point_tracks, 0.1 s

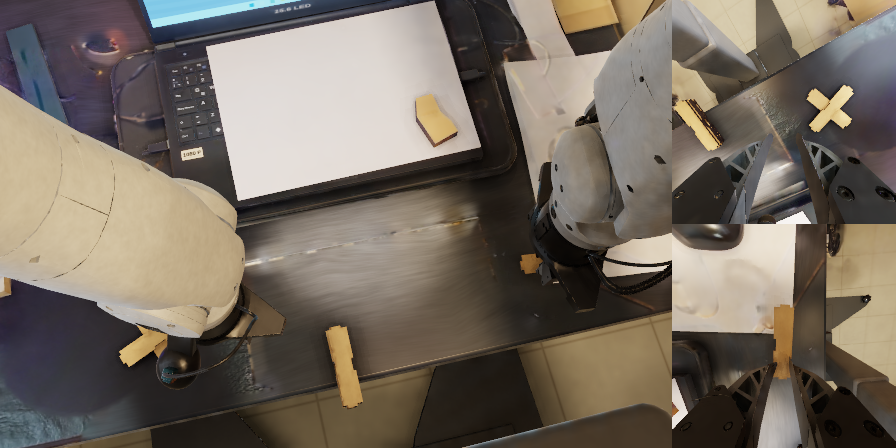R 226 40 783, 0 32 95, 12 94 -31, 20. L -120 108 759, 0 32 95, -96 -25 8, 35. Camera 817, 0 -32 -95
0: (577.4, 226.2, 0.669)
1: (538.8, 243.0, 0.789)
2: (546.6, 278.3, 0.777)
10: (202.9, 301.8, 0.645)
11: (198.0, 318.9, 0.762)
12: (247.2, 332.6, 0.757)

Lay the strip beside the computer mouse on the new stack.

0: (563.6, 230.3, 0.667)
1: (528.2, 249.2, 0.786)
2: (533.3, 279.5, 0.775)
10: (194.8, 300.4, 0.647)
11: (190.8, 316.6, 0.763)
12: (240.6, 332.3, 0.758)
